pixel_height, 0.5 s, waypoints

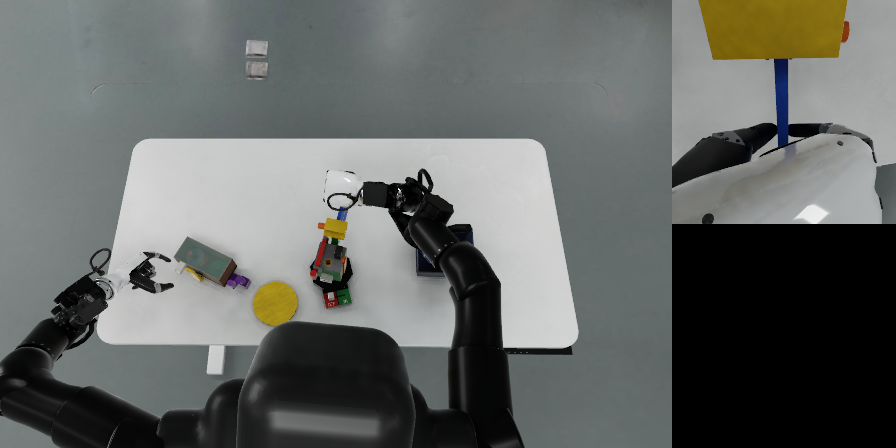R 1 1091 535, 4 98 20, -97 -1 26, 7, tips -20 121 198, -21 156 219, -32 110 174, -53 115 167, -72 125 156. L -427 1137 360, 85 52 8, -29 33 90, 71, tips 29 100 189, 29 202 196, 39 126 149, 60 131 142, 82 135 135. Camera 1221, -2 92 40, 100 2 0

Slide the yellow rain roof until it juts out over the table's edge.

R344200131500500500493t500500500i500499500m500500500r500500500 L172277070499498497505t500501500i500500500
